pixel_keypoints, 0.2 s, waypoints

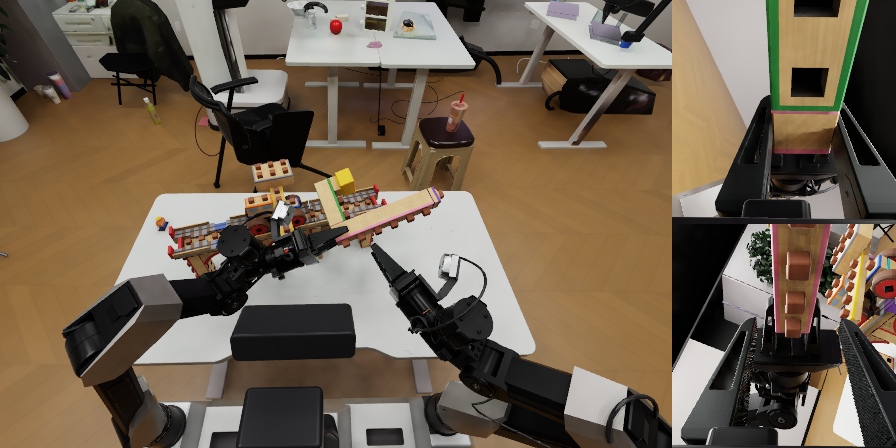R 74 53 547, -58 -75 33, 13 31 94, 50. L 13 19 567, 93 -36 0, -13 -32 -94, 31. Camera 804, 1 -63 -78

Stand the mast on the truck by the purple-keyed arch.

R572602515529514510531530517 L448549500506513527507517475
